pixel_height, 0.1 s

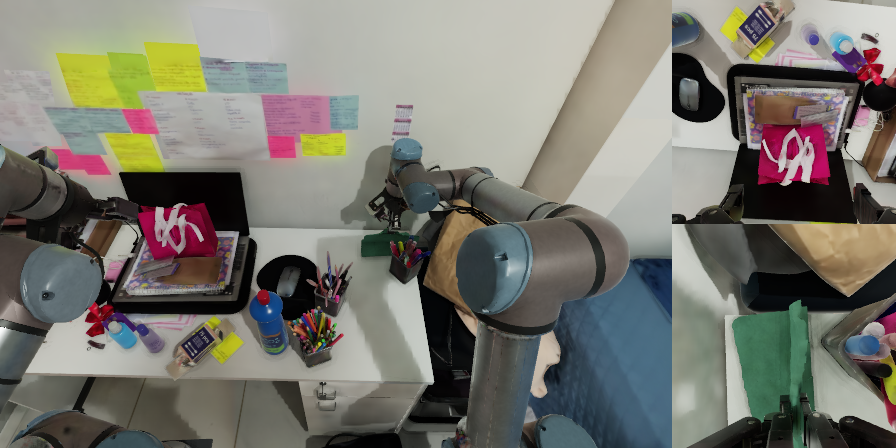R 190 841 725, 0 100 0, -3 0 -100, 9. L -426 514 458, -3 87 50, -100 1 -8, 88. Camera 947, 2 75 66, 100 -2 0

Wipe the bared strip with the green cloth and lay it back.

R375227108500500500491 L110220434500500500501
